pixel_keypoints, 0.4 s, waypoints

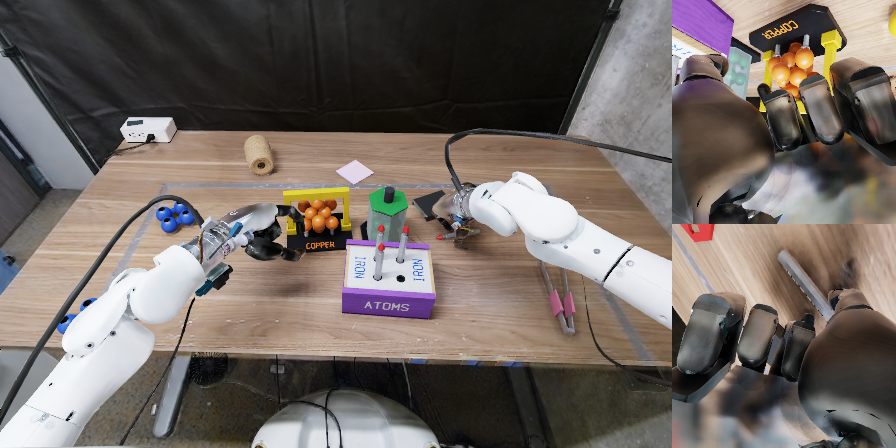R 273 22 827, 34 59 73, 20 72 -67, 24, tips -21 -143 240, -20 -178 240, -3 -138 146, 20 -138 142, 36 -148 131. L -70 32 677, 65 39 65, -8 -82 57, 38, tips -32 143 230, -32 190 231, -6 148 137, 11 154 131, 27 162 117. Camera 631, -1 -68 -73

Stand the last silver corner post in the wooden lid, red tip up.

R610465501611502504620526498t500499500i500501500m500500500 L414487501464504503464547499t500500500i500499500m500500500r500500500
